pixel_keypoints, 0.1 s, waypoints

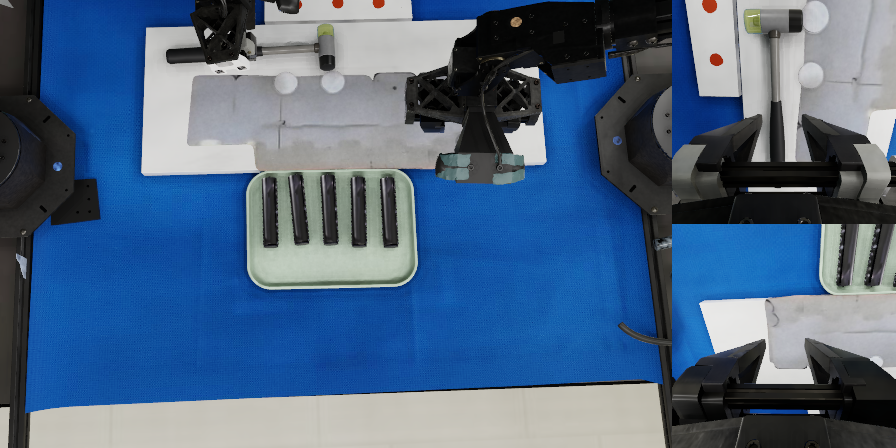R 157 -122 838, 2 26 97, -100 -2 3, 42. L -118 -253 905, 26 18 95, 5 98 -20, 42. Camera 925, 0 -19 -98

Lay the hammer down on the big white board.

R680271504680340504628337503 L328151459374255464374184465
